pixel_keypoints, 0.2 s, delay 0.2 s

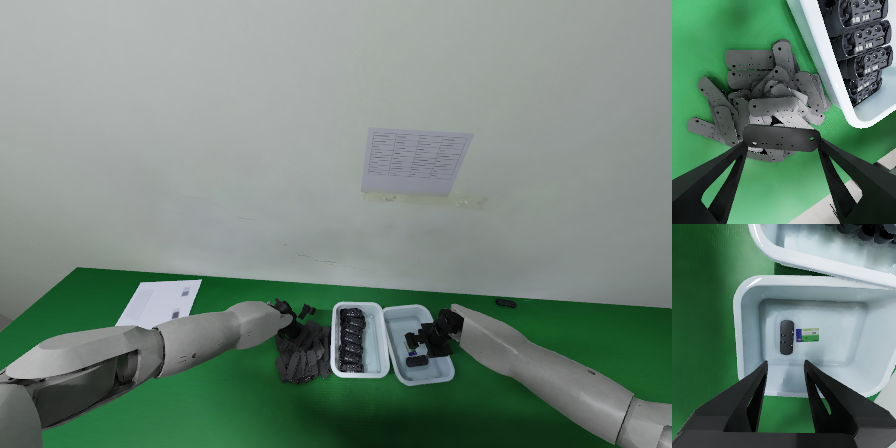R 316 441 797, -15 76 63, -14 -65 75, 45. L -124 433 834, 25 73 63, 82 19 -54, 84. Base. Camera 985, 2 -76 -65

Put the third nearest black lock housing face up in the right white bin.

R604663500594705495584670505 L458648492479682493466655500 B500500500
